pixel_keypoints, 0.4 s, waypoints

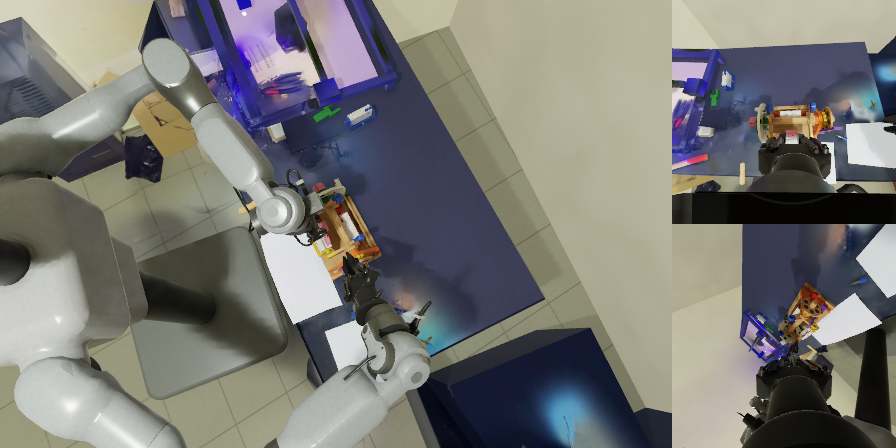R 25 76 1023, -29 -56 78, -49 79 38, 14. L -35 7 1163, 29 9 95, 42 88 -21, 27. Camera 1344, 0 -25 -97

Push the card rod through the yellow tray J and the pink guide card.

R529602501515540499506559502 L473499500490511502486501498
